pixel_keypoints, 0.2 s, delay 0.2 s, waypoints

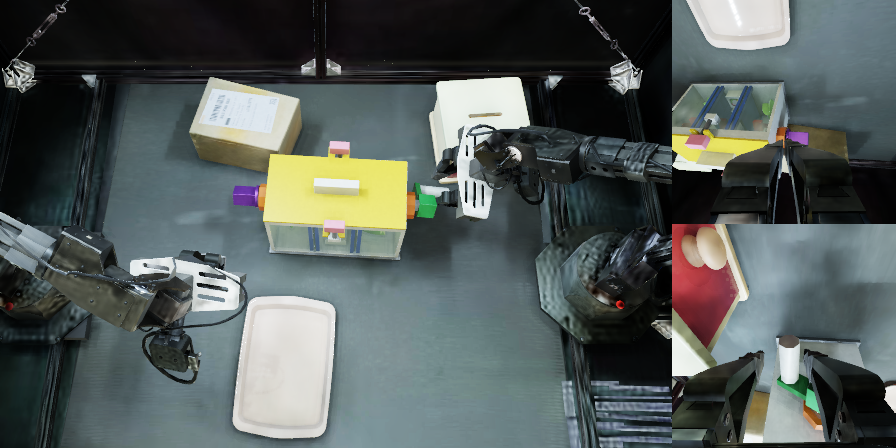R 173 -60 1085, -37 23 90, -8 96 -28, 36. L -165 53 909, 23 -12 97, -97 -12 21, 0. Camera 1066, 0 -37 -93

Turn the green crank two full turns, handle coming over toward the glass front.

R642419502603438499603467505 L346582500378554500391557500
